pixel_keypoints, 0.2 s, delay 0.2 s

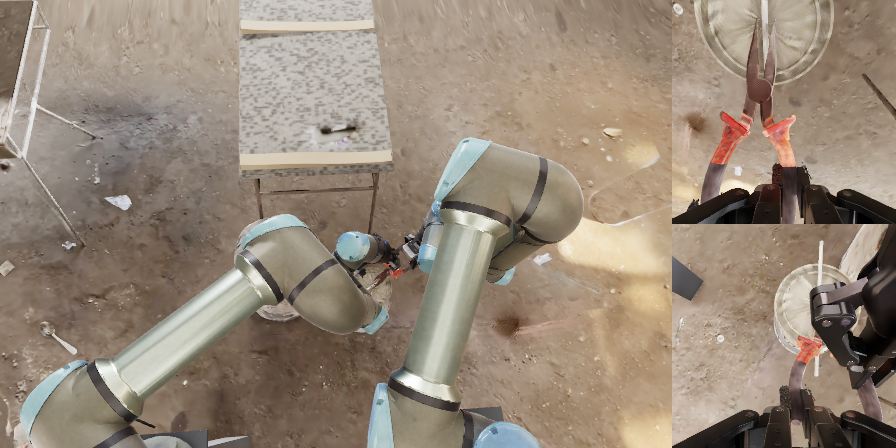R 238 118 1428, -14 50 85, -58 -74 34, 11. L 177 90 1463, 45 10 89, -55 -76 36, 14. Camera 1866, 4 -38 -92

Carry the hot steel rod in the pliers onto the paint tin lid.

R591528493584567491574546497 L543538494555538492559545496
